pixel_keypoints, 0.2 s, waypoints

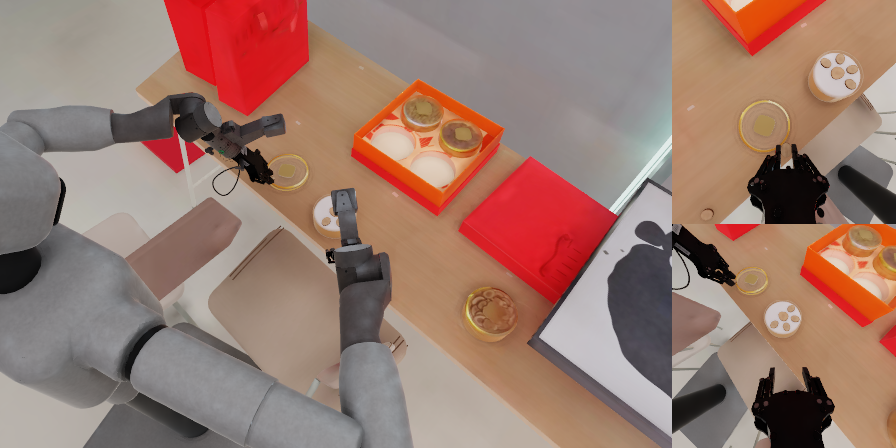R 23 61 1111, -6 -7 100, 99 -10 5, 50. L -172 -122 1284, 49 41 77, 14 84 -53, 19. Camera 1096, 0 -51 -86

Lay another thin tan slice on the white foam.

R515552500494543500528538500 L413397489443440491443426488
